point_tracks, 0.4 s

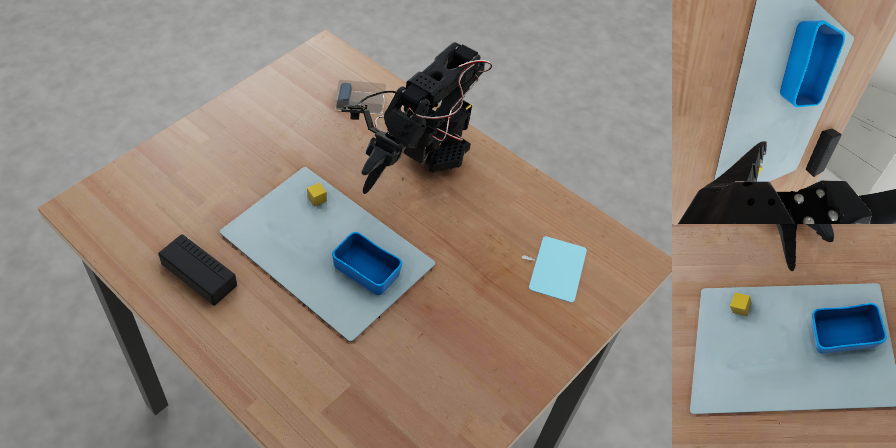R 45 -55 1244, -45 85 28, -26 17 -95, 102. Camera 1027, -1 -62 -79
0: (400.9, 120.4, 1.211)
1: (373.1, 183.8, 1.302)
2: (355.6, 194.1, 1.186)

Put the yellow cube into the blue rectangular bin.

0: (386.9, 120.2, 1.203)
1: (357.1, 175.2, 1.297)
2: (350.3, 197.7, 1.212)
